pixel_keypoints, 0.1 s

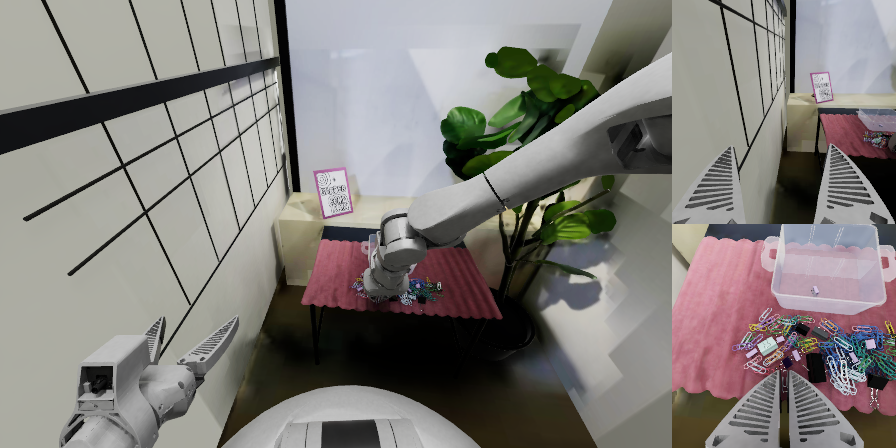R 115 201 746, 0 54 84, 100 -1 0, 9. L -245 177 483, -3 -27 96, 100 0 3, 119. Base. Camera 609, -1 -82 -57

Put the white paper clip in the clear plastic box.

R548585501538609501546609501 L323729501402647500327648501
